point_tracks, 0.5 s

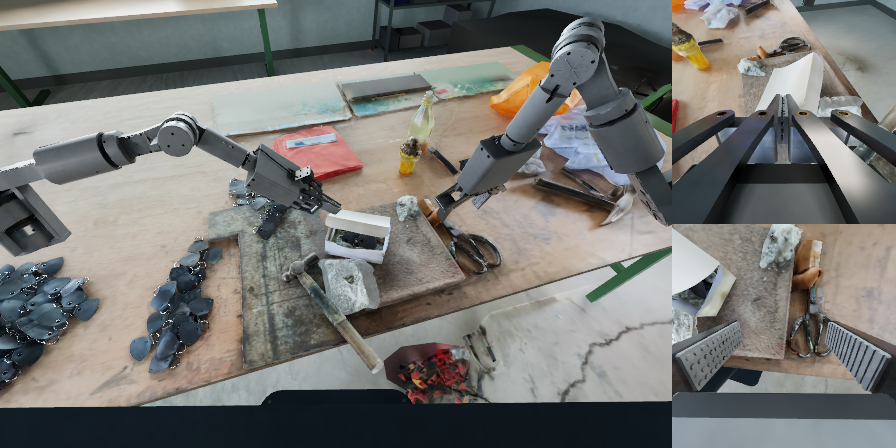R 264 -28 630, -7 50 86, 92 -29 24, 81. L -6 -38 652, 77 38 51, 4 77 -64, 0. Base. Head 0 50. Camera 621, 0 -64 -77
0: (486.4, 175.0, 0.526)
1: (438.5, 217.7, 0.617)
2: (476.7, 204.5, 0.642)
10: (287.5, 182.6, 0.590)
11: (333.3, 210.4, 0.645)
12: (333.0, 203.8, 0.658)
base: (0.000, 0.000, 0.000)
head: (0.000, 0.874)

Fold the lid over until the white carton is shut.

0: (486.3, 175.1, 0.526)
1: (438.4, 217.7, 0.617)
2: (476.6, 204.5, 0.642)
10: (286.5, 192.1, 0.593)
11: (332.3, 219.0, 0.648)
12: (332.0, 212.1, 0.661)
head: (0.000, 0.872)
